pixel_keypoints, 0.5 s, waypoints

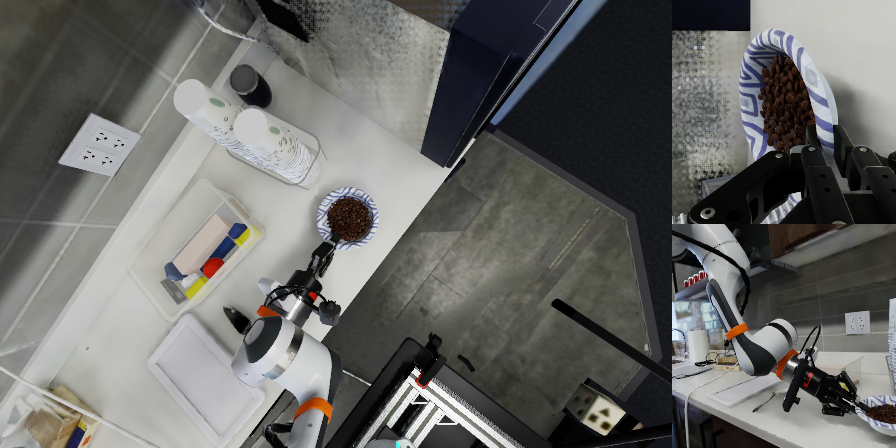R -1 40 714, 52 -74 42, -5 47 88, 16. Camera 758, -19 -6 -98

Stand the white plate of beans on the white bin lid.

R423695495447619501449627508
